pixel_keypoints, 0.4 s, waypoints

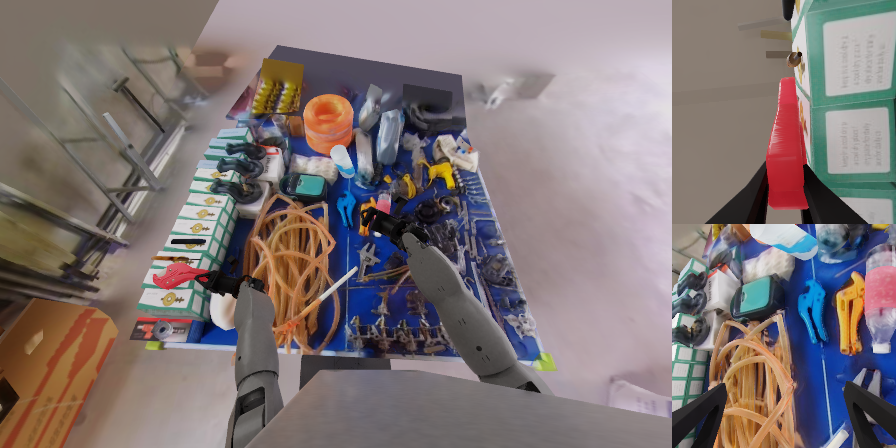R 131 -23 794, -35 -31 88, 83 33 45, 89. L -495 199 828, -98 -16 13, 1 58 82, 21. Base. Head 0 60. Camera 997, 0 -50 -87

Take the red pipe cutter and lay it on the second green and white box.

R557507500524481497550499503 L396591502371588518361577492 B500500500
